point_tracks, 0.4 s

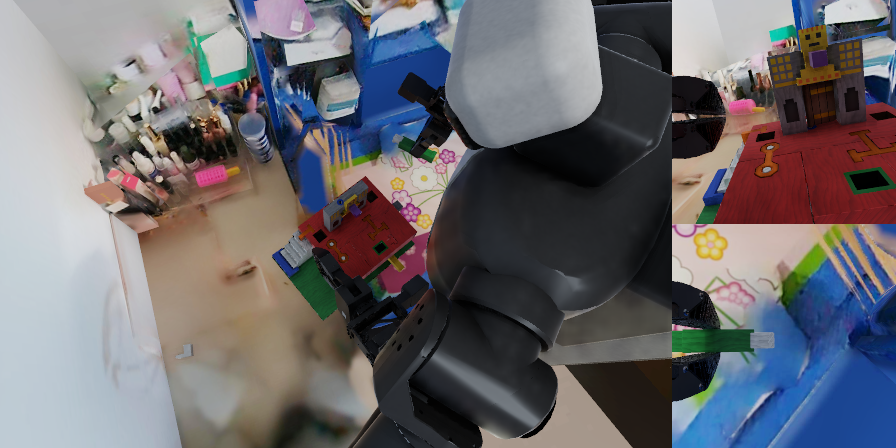R 207 -198 1118, -23 21 95, 49 -82 30, 22. L -40 59 888, -54 -61 58, 8 65 76, 0. Camera 1000, 0 -34 -94
0: (436.0, 128.9, 1.004)
1: (411.8, 154.4, 1.112)
2: (418.9, 142.2, 1.125)
10: (348.8, 293.3, 0.819)
11: (317.0, 255.5, 0.896)
12: (315.9, 249.7, 0.881)

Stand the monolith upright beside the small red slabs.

0: (440.1, 122.7, 0.970)
1: (415.6, 144.9, 1.082)
2: (418.8, 138.6, 1.087)
